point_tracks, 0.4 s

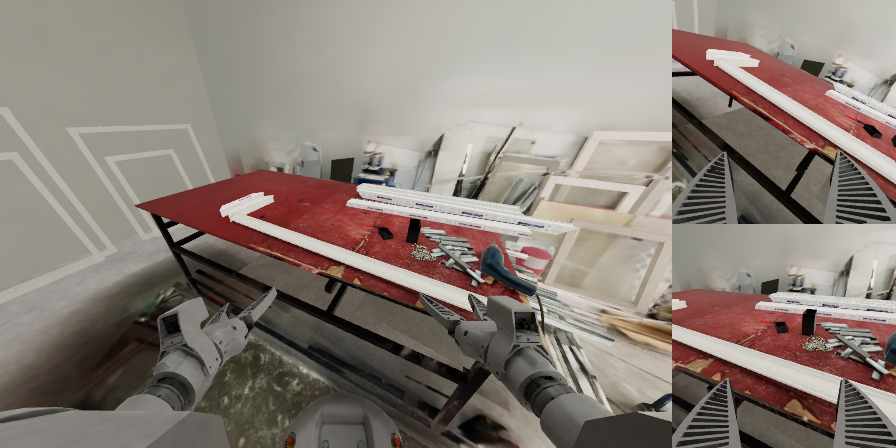R 290 195 494, 1 -15 99, 100 1 -1, 119. L -223 199 493, 2 -14 99, 94 -34 -7, 119. Base. Camera 595, 0 -87 -49
0: (480.3, 330.6, 0.376)
1: (419.8, 297.7, 0.495)
2: (472.9, 298.5, 0.493)
10: (222.8, 332.2, 0.375)
11: (275.3, 291.4, 0.489)
12: (227.3, 308.0, 0.498)
base: (0.000, 0.000, 0.000)

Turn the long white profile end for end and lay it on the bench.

10: (222.8, 332.3, 0.375)
11: (275.3, 291.4, 0.489)
12: (227.3, 308.1, 0.498)
base: (0.014, -0.012, 0.041)
